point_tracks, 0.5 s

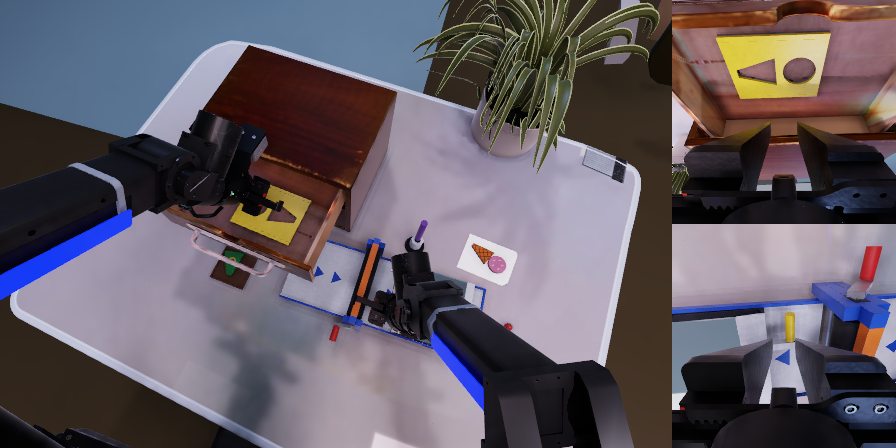R 104 181 714, -10 25 96, -93 -36 -1, 21. L -148 -60 645, 21 -6 98, -90 -40 17, 27. Camera 803, -2 -39 -92
0: (406.3, 315.5, 0.599)
1: (398.5, 319.8, 0.715)
2: (378.9, 312.3, 0.714)
10: (217.1, 187.4, 0.527)
11: (241.3, 185.1, 0.649)
12: (264.3, 195.2, 0.641)

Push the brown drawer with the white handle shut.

0: (431.2, 318.8, 0.570)
1: (419.3, 319.4, 0.687)
2: (398.1, 313.4, 0.685)
10: (186.2, 220.1, 0.504)
11: (217.6, 211.2, 0.625)
12: (241.7, 221.7, 0.616)
